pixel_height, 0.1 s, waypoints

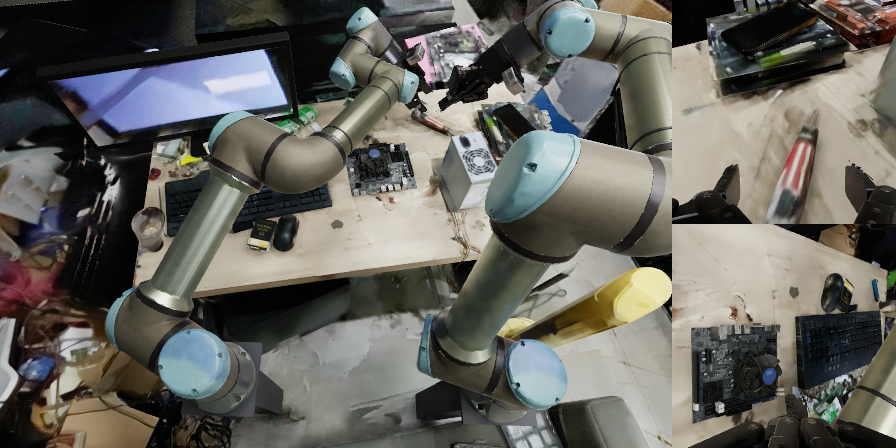R 252 690 689, -66 74 -10, -73 -67 -11, 0. L 267 874 880, 68 71 -19, -27 0 -96, 77. Camera 967, 0 88 47, 100 0 0

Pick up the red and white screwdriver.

R444103276500500499500 L426103085500500501499
